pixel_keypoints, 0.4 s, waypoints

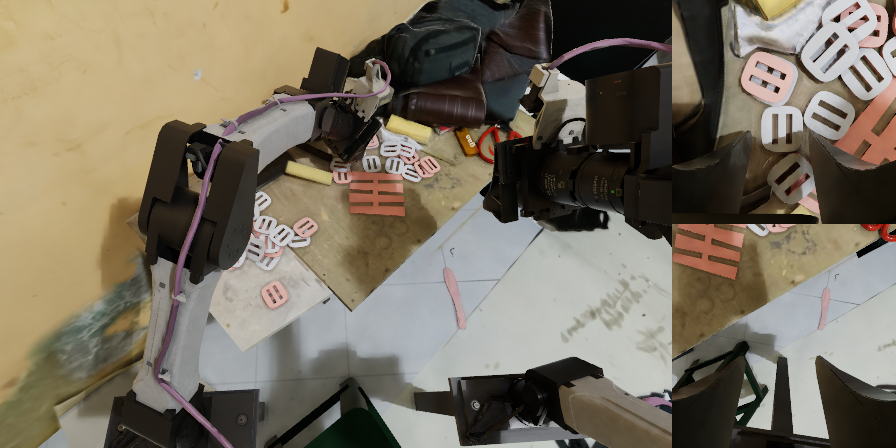R 249 -39 498, -16 -21 97, 97 -20 12, 61. L 38 -167 746, 55 -5 84, 58 74 -34, 50. Camera 619, 3 -45 -89

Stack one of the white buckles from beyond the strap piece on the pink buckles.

R741481501647467501696452500 L485378517527410513506375517
